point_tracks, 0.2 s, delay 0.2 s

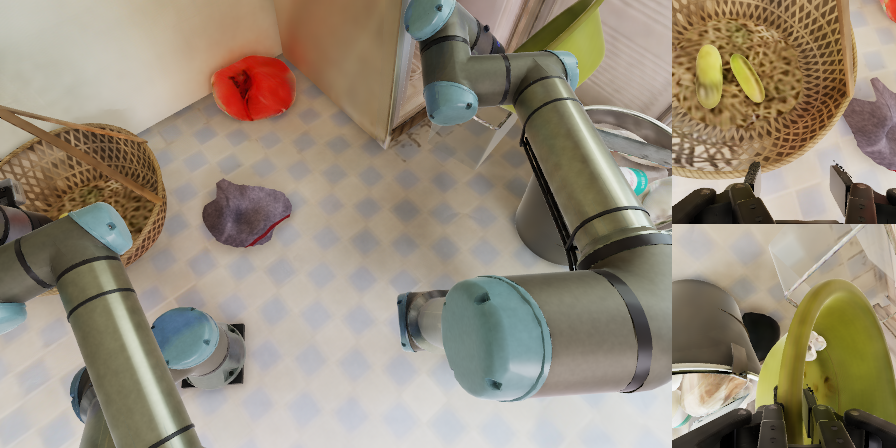R 358 -287 821, 71 9 69, -12 -96 24, 17. L -493 34 780, 2 12 99, 91 -41 3, 59. Camera 991, -2 -46 -89
0: (485.0, 61.0, 0.737)
1: (514.1, 90.8, 0.816)
2: (510.0, 74.7, 0.825)
10: (33.2, 235.6, 0.661)
11: (99.7, 233.1, 0.781)
12: (61.6, 249.8, 0.778)

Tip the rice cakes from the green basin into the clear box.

0: (478.6, 59.4, 0.760)
1: (510.6, 84.6, 0.835)
2: (508.1, 76.5, 0.841)
10: (33.4, 235.7, 0.661)
11: (99.8, 233.3, 0.781)
12: (61.7, 249.9, 0.778)
